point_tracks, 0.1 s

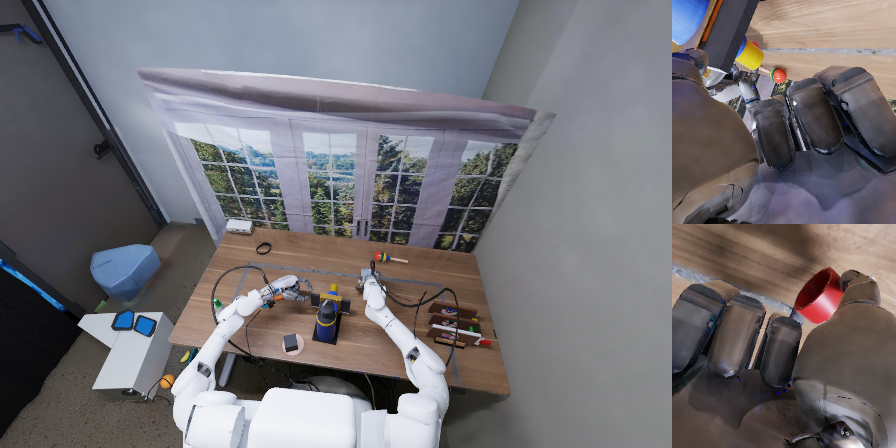R 119 306 1415, -18 69 71, -44 58 -68, 40, tips -48 -144 227, -46 -199 228, -17 -148 123, 4 -150 118, 19 -160 112. L -122 311 1268, 73 57 38, 19 -70 69, 34, tips -70 138 224, -70 182 225, -34 144 124, -13 145 122, 3 152 113. Camera 1280, 4 -69 -72
0: (365.9, 271.9, 1.331)
1: (362.1, 281.2, 1.436)
2: (357.5, 290.0, 1.395)
3: (-0.048, -0.144, 0.227)
4: (-0.046, -0.199, 0.228)
5: (-0.017, -0.148, 0.123)
6: (0.004, -0.150, 0.118)
7: (0.019, -0.160, 0.112)
10: (287.4, 280.4, 1.222)
11: (310.2, 288.5, 1.287)
12: (307.2, 299.1, 1.249)
13: (-0.070, 0.138, 0.224)
14: (-0.070, 0.182, 0.225)
15: (-0.034, 0.144, 0.124)
16: (-0.013, 0.145, 0.122)
17: (0.003, 0.152, 0.113)

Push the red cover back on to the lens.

0: (373.0, 272.3, 1.335)
1: (362.9, 284.2, 1.421)
2: (361.2, 286.7, 1.406)
10: (287.4, 280.4, 1.222)
11: (310.3, 288.3, 1.287)
12: (307.1, 299.3, 1.248)
14: (-0.070, 0.182, 0.224)
